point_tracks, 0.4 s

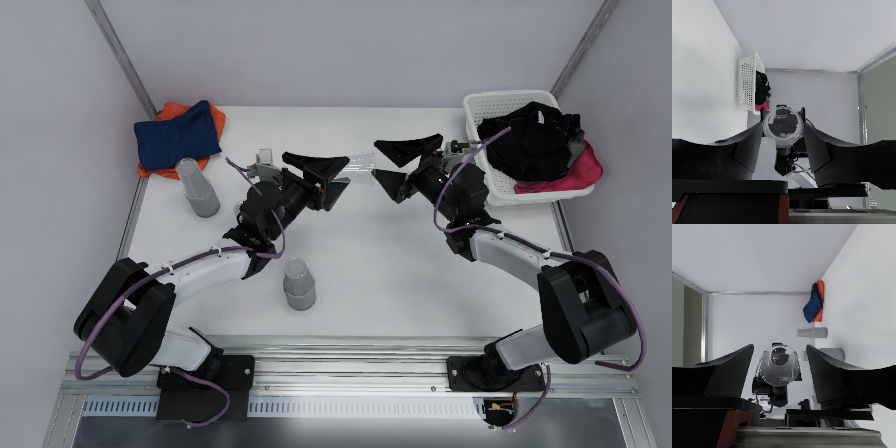R 95 -132 847, -62 -67 40, 2 50 86, 89. L 12 -103 830, 58 -70 42, 1 -50 -87, 59. Camera 951, 0 -48 -88
0: (423.4, 197.4, 0.799)
1: (384.4, 141.5, 0.801)
2: (380.1, 175.5, 0.894)
10: (305.8, 214.2, 0.780)
11: (342.6, 160.2, 0.796)
12: (341.5, 184.0, 0.864)

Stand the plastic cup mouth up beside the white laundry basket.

0: (417.3, 201.2, 0.793)
1: (375.6, 147.2, 0.794)
2: (372.0, 179.6, 0.884)
10: (305.7, 214.2, 0.780)
11: (342.4, 160.6, 0.797)
12: (341.1, 183.9, 0.864)
